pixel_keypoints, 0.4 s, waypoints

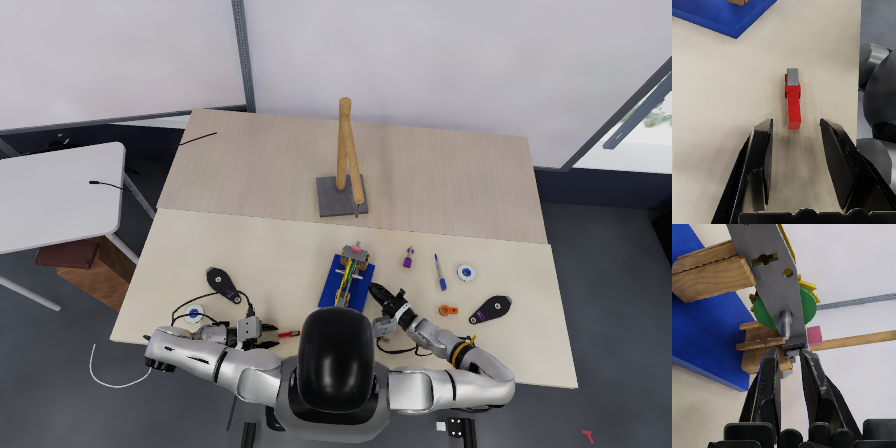R 94 163 999, -69 -58 44, 12 -69 -72, 14. L -159 288 1003, 84 12 53, 18 86 -49, 32. Camera 1041, 2 -49 -87

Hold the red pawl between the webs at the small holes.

R572643500535599497538590503 L398670512445685510442651513
